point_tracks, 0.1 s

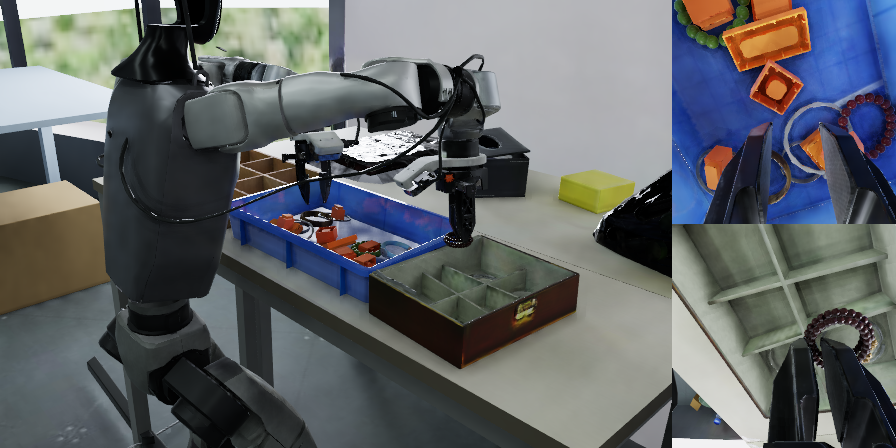R 175 14 885, 7 97 22, -24 -19 95, 6. L -35 -45 1099, 7 99 14, -92 12 -37, 25. Camera 454, 0 -93 -37
0: (461.0, 147.0, 0.859)
1: (467.4, 236.4, 0.872)
2: (459.3, 232.4, 0.897)
10: (310.1, 126.4, 1.083)
11: (303.2, 198.8, 1.091)
12: (328.0, 195.9, 1.108)

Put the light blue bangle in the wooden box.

0: (460.7, 150.5, 0.859)
1: (466.2, 239.6, 0.873)
2: (460.0, 236.7, 0.893)
10: (339.4, 128.5, 1.052)
11: (340.0, 203.4, 1.054)
12: (362.3, 198.3, 1.078)
